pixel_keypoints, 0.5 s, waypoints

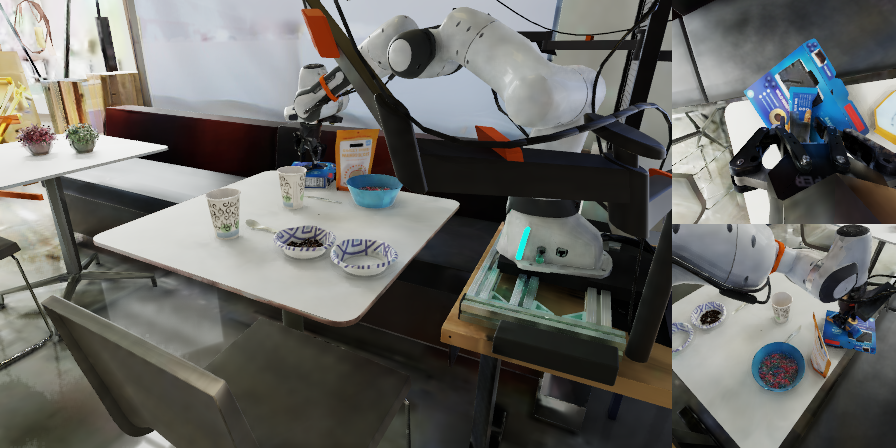R -98 -218 1576, -9 78 62, 75 46 -48, 56. Camera 464, 0 -93 -38

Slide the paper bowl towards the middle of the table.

R472308450466351463479368441
